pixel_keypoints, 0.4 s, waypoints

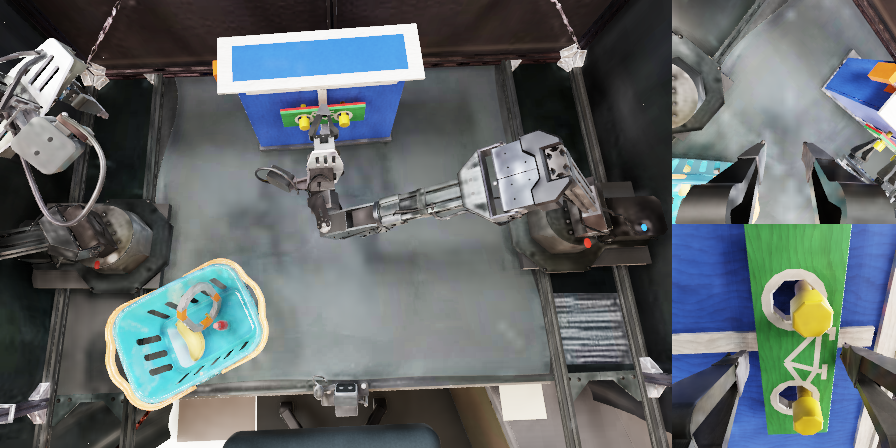R -23 -203 726, -10 -96 26, -1 -26 -97, 61. L -344 -144 530, 20 7 98, 69 -72 -9, 27. Camera 814, -1 -25 -97

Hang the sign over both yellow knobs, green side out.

R496461481490388487488356477 L168294500270328500247368500
